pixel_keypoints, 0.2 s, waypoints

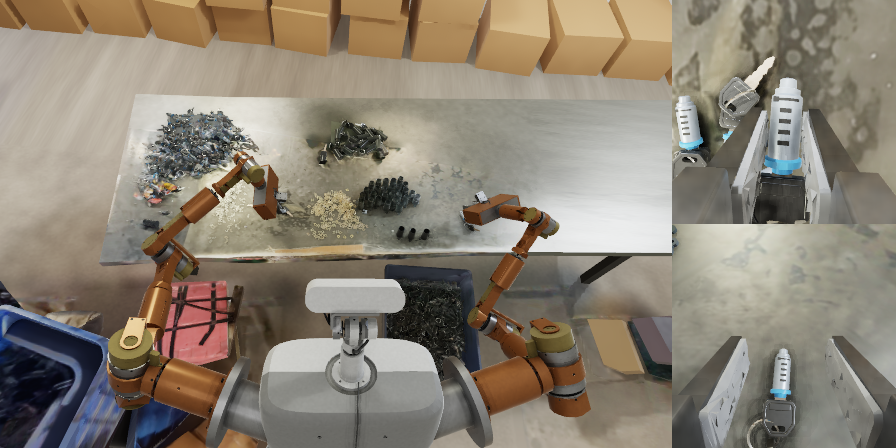R 468 -63 1431, -31 -14 94, 90 -36 24, 32. L -196 -51 1417, 26 47 84, 1 87 -49, 12. Camera 1284, 2 -49 -87

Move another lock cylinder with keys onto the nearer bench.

R657479502629477502638470501 L428447492443479494443471491
